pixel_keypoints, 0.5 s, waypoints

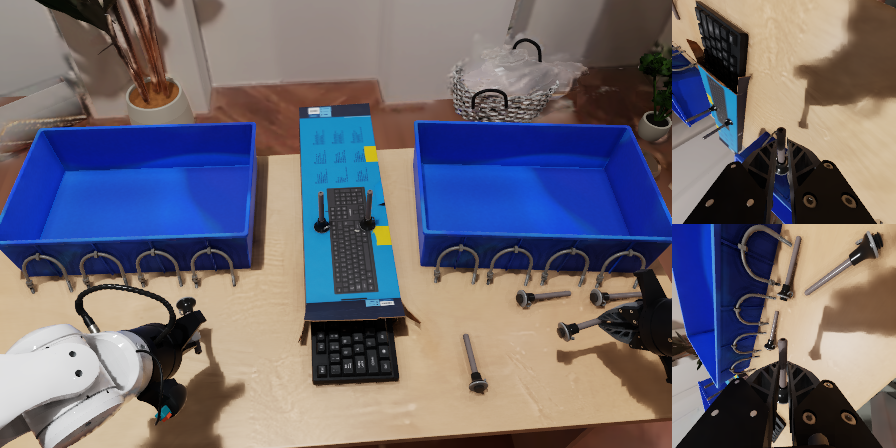R 379 141 774, -32 9 95, 30 95 1, 8. L -201 158 755, 24 2 97, -76 63 18, 8. Camera 796, 0 -62 -78

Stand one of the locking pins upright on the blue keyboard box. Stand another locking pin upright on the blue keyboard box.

R732634535672591527680605534 L353619555406612537409593540
